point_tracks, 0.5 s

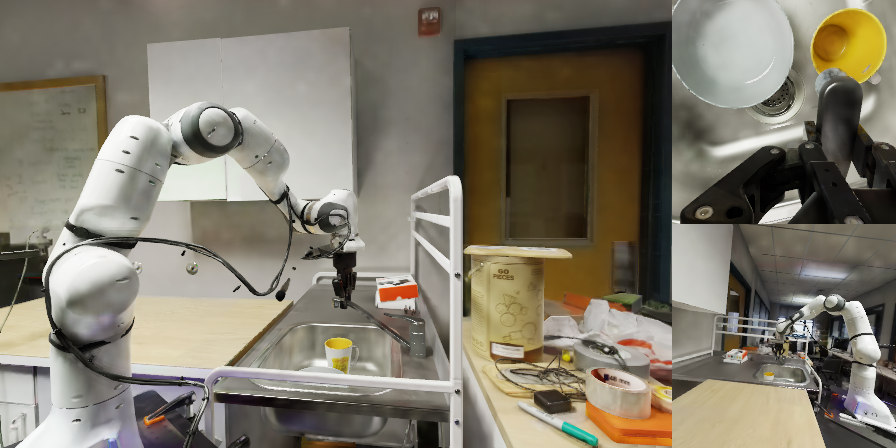R 30 245 1004, 3 100 5, 43 -6 90, 26. Camera 557, -1 -100 -4
0: (344.8, 264.8, 0.998)
1: (342.6, 305.5, 0.983)
2: (348.7, 301.2, 1.025)

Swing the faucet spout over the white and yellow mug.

0: (352.1, 263.4, 1.036)
1: (350.7, 301.4, 1.033)
2: (354.1, 299.9, 1.049)
